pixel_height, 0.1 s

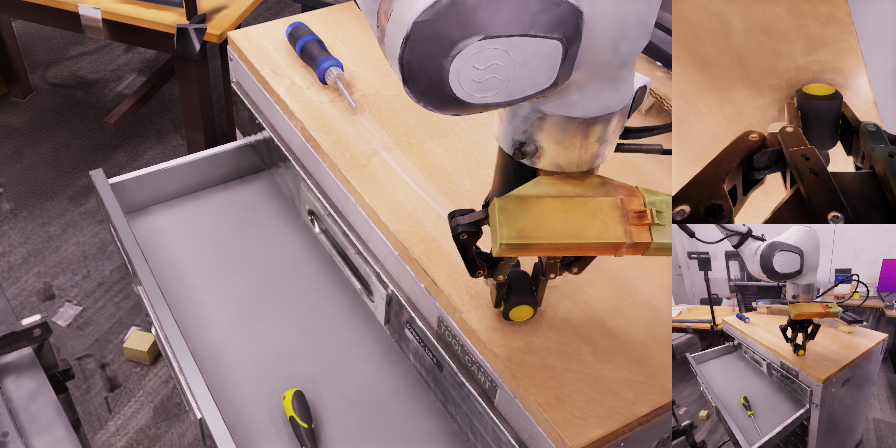R 158 519 471, 0 100 0, -100 0 -5, 31. Camera 539, 0 68 73, 100 0 0

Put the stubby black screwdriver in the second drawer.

R520294016500500500469
